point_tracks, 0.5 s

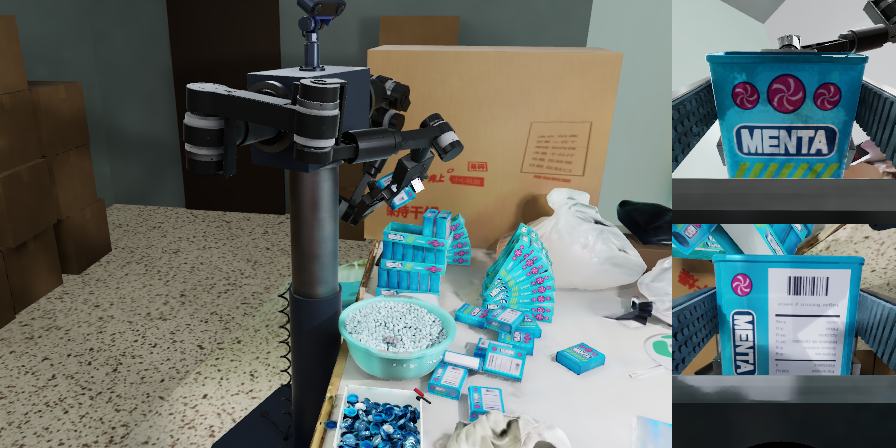R 185 -81 1644, -12 45 89, -82 46 -34, 79. L 162 -120 1646, 26 -29 -92, -81 45 -37, 79. Base. Camera 884, 0 -94 -34
0: (409.4, 174.4, 1.538)
1: (412.9, 188.5, 1.662)
2: (386.3, 203.9, 1.627)
10: (378.2, 196.4, 1.756)
11: (378.4, 189.8, 1.627)
12: (405.0, 175.5, 1.664)
base: (0.000, 0.000, 0.000)

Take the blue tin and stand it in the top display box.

0: (409.4, 174.4, 1.538)
1: (413.5, 188.2, 1.662)
2: (385.6, 204.3, 1.626)
10: (378.1, 196.3, 1.756)
11: (384.0, 186.7, 1.635)
12: (399.5, 178.3, 1.656)
